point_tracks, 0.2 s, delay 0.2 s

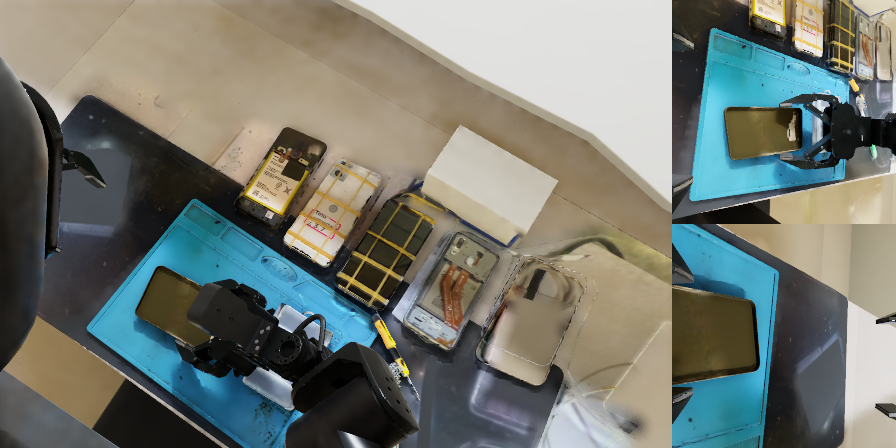R -183 124 860, -72 -16 67, 46 -83 31, 77. L -319 -6 805, 62 55 56, -47 83 -30, 89. Camera 872, 0 -34 -94
0: (257.2, 341.8, 0.779)
1: (180.3, 349.0, 0.845)
2: (218.5, 285.6, 0.874)
10: (-5.7, 161.1, 0.739)
11: (55.9, 255.8, 0.789)
12: (107.0, 183.8, 0.821)

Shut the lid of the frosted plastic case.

0: (257.7, 342.4, 0.788)
1: (184.9, 344.2, 0.857)
2: (216.7, 291.4, 0.882)
10: (-5.7, 161.2, 0.738)
11: (55.7, 256.1, 0.789)
12: (107.3, 183.6, 0.822)
